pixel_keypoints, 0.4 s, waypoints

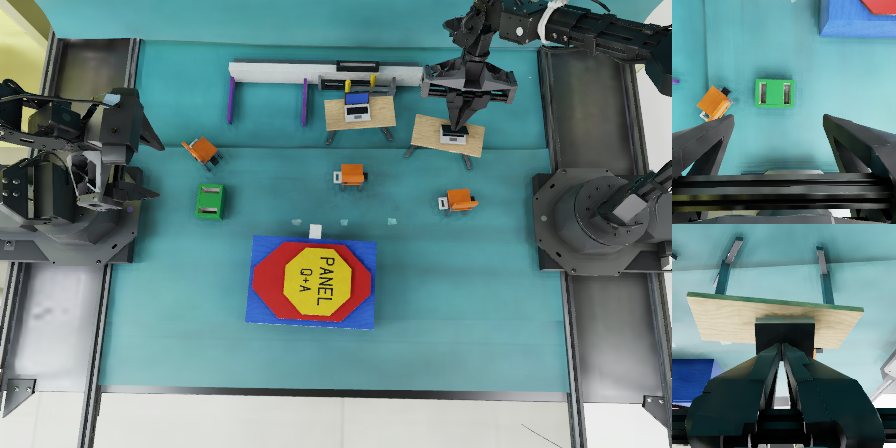R 215 -181 825, -4 63 77, 100 8 -1, 0. L -266 -80 675, 47 20 86, -2 98 -22, 67. Camera 869, 0 -22 -97

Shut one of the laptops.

R635276515612363513623364513 L243375500317462500324378500
